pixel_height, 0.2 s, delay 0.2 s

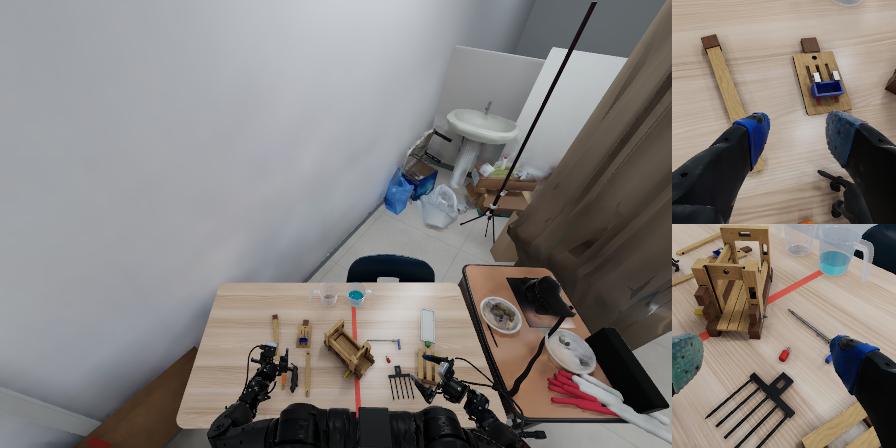R 292 1046 343, -73 25 64, 66 1 75, 80. L -202 1114 427, 23 49 84, 97 -6 -23, 36. Camera 1221, 0 71 71, 100 -1 0

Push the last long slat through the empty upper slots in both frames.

R428369184503499503501 L276348053481454506499
